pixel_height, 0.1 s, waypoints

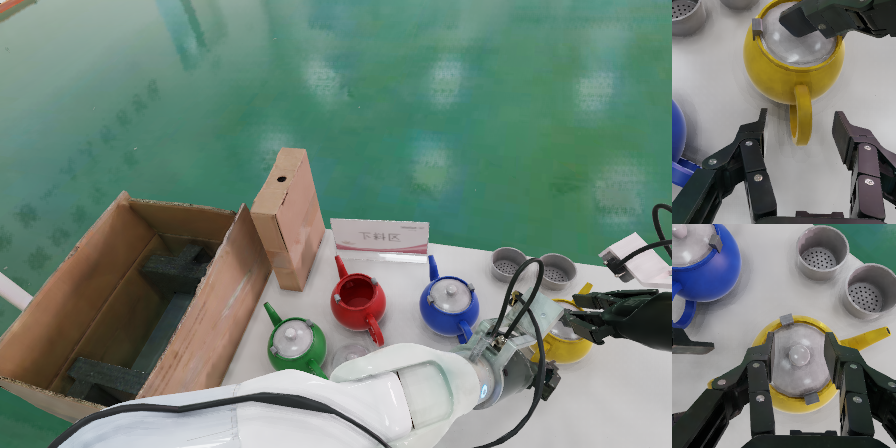R 294 615 325, -30 76 57, 89 1 45, 40. L 227 648 267, 57 72 39, 63 -8 -77, 52. Camera 734, -10 75 66, 99 13 0

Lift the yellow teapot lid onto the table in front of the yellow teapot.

R569312105500500500501 L535356074504498498502
